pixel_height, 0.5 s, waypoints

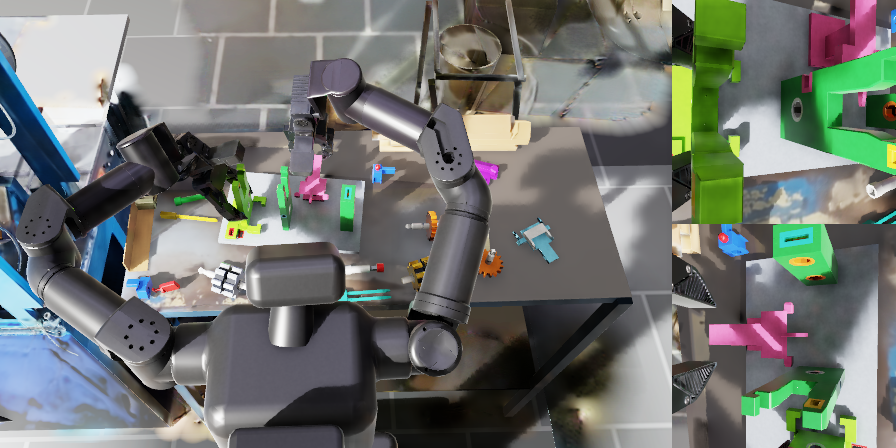R -59 1081 856, 1 97 26, -100 -1 9, 49. L -228 1214 794, 49 87 -5, -10 -1 -100, 72. Camera 1276, 0 85 52, 100 0 0

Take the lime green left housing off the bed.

R312153195500500500501 L237203076500500500486
